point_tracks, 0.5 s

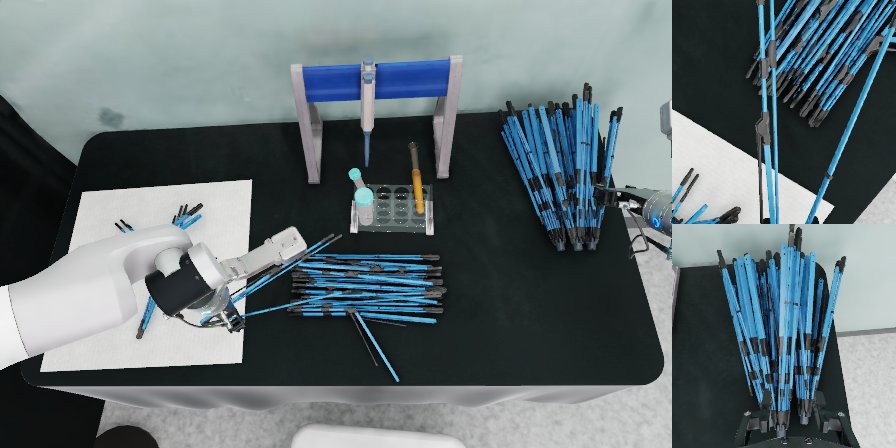R 459 -53 749, 11 -25 96, 99 5 -10, 40. L -180 150 794, 2 32 95, 55 79 -28, 37. Camera 876, -9 -42 -90
0: (658.2, 207.6, 0.633)
1: (597.3, 190.7, 0.752)
2: (635.9, 192.2, 0.746)
10: (212.9, 299.3, 0.680)
11: (240.0, 324.5, 0.786)
12: (223.9, 297.0, 0.802)

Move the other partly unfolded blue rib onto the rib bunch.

0: (658.3, 207.5, 0.633)
1: (597.4, 190.7, 0.752)
2: (635.8, 192.2, 0.746)
10: (260.8, 286.7, 0.690)
11: (276.3, 304.6, 0.801)
12: (274.2, 293.5, 0.807)
